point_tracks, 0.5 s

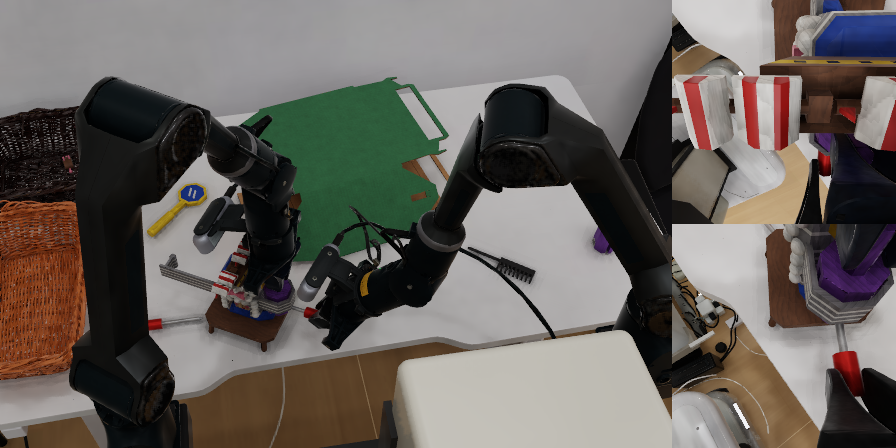R -21 134 1084, -57 32 76, 37 -72 58, 16. L -87 81 1063, -1 65 76, 37 -71 61, 17. Camera 989, 0 -64 -77
0: (370.4, 294.3, 0.993)
1: (316.8, 324.3, 1.074)
2: (326.1, 305.0, 1.095)
10: (270.8, 226.0, 0.971)
11: (281.1, 270.1, 1.074)
12: (270.5, 289.2, 1.051)

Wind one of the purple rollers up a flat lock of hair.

0: (366.6, 292.6, 0.994)
1: (314.0, 317.5, 1.078)
2: (319.2, 306.8, 1.090)
10: (271.9, 225.7, 0.972)
11: (280.1, 274.4, 1.069)
12: (274.4, 284.8, 1.056)
